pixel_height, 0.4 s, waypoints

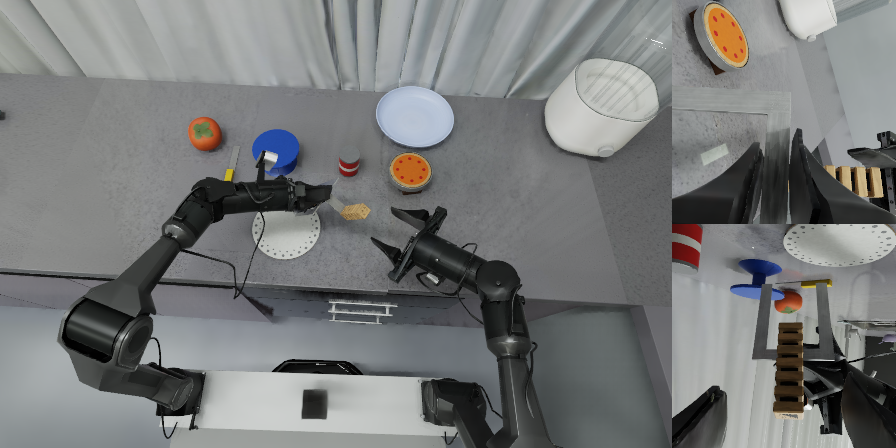R 100 600 263, -71 36 60, -61 11 -78, 63. L -21 619 347, 92 32 23, 38 -85 -35, 14. Camera 798, 1 91 41, 100 -1 0

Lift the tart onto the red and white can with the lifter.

R383230214501492507499 L324196178497502498486
